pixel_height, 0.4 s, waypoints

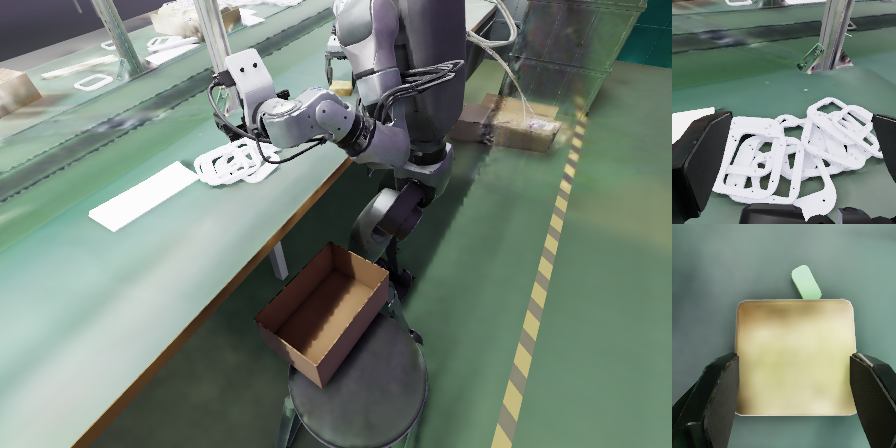R -1 409 895, -7 90 -43, -98 2 19, 54. L -171 282 539, -56 26 79, 81 -4 59, 82. Camera 424, -3 73 68, 100 4 0

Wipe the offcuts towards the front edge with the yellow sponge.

R341084017500498501459
